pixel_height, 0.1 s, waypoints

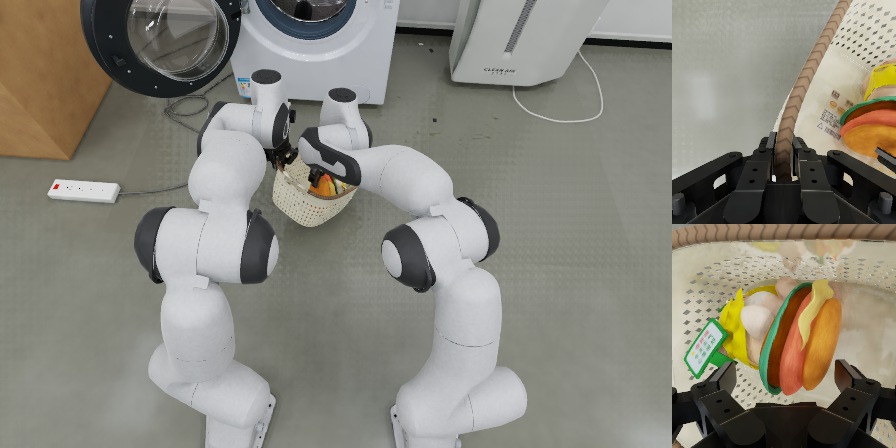R -26 987 740, -16 99 -2, -56 -10 -82, 85. L -160 935 743, -3 100 1, 99 3 -14, 10. Camera 1175, 1 87 50, 100 -1 0

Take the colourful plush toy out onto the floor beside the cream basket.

R325179180502500500496 L279165239500500500490
